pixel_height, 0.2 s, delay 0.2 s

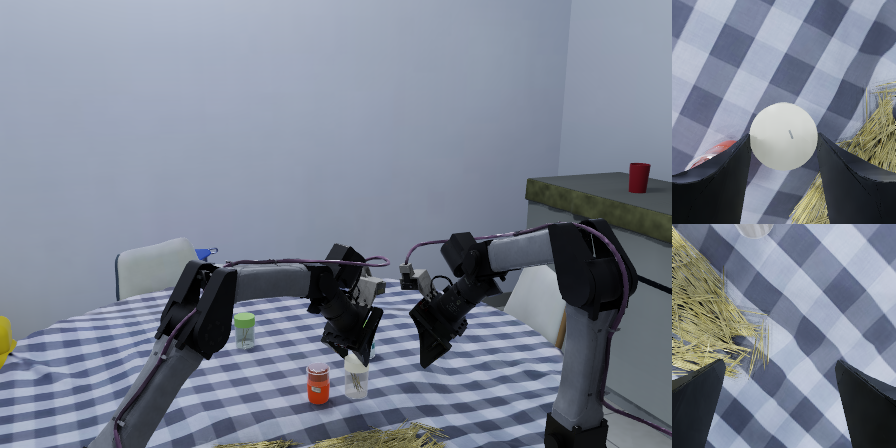R 185 553 1218, -60 75 26, 41 1 91, 83. L 40 572 1244, 42 72 55, 79 1 -61, 49. Camera 676, 0 23 97, 100 0 0

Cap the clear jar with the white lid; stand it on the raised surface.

R430352124500500500500 L355352101502501498457
